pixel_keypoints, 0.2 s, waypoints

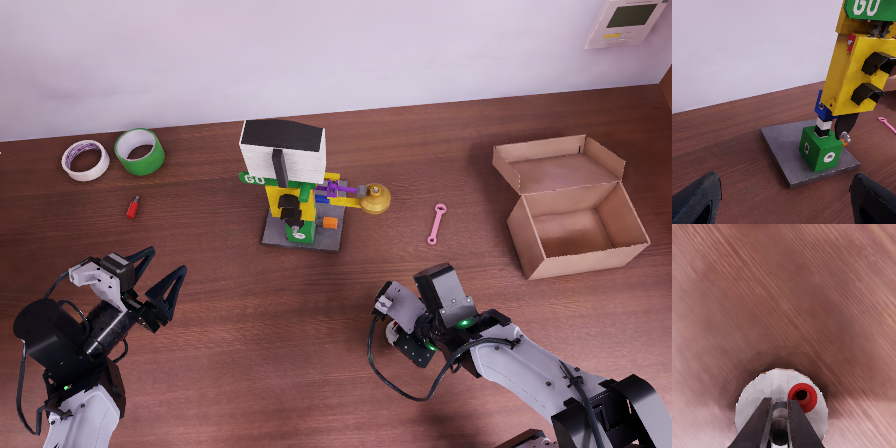R 112 186 905, -38 17 91, 57 -73 38, 9. L -260 60 780, 52 -70 48, 85 39 -35, 62. Camera 919, -2 -47 -88

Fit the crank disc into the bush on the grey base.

R605647469562652475568639471 L307656516391597509353554521
